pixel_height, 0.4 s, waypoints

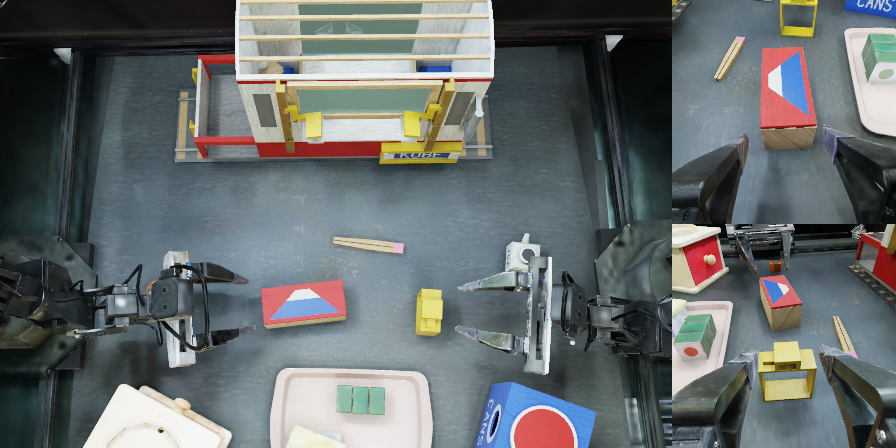R 175 875 119, -98 15 11, 11 -1 99, 45. L -127 914 131, 91 41 10, 12 -1 -99, 59. Camera 976, 0 96 26, 100 0 0

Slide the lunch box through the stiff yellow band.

R433310075499496501499 L253308056500499499501
